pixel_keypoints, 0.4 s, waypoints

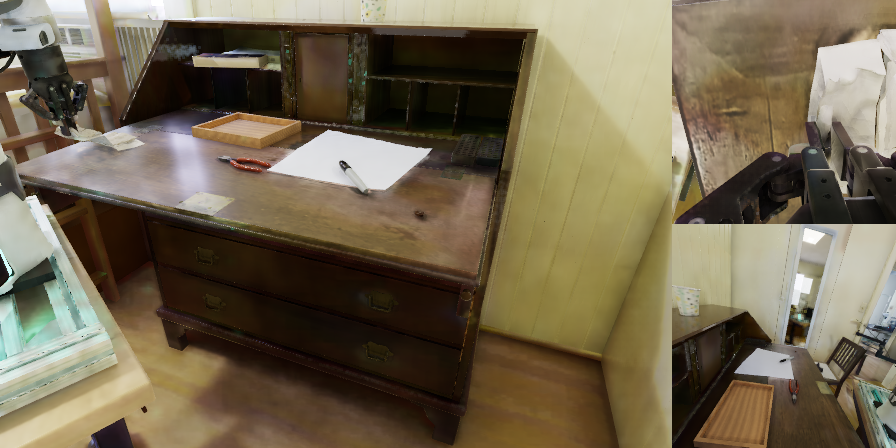R -574 -205 888, 1 84 54, 47 -48 74, 9. Camera 302, 1 -88 -47

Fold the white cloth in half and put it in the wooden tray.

R199195444235286480241279469
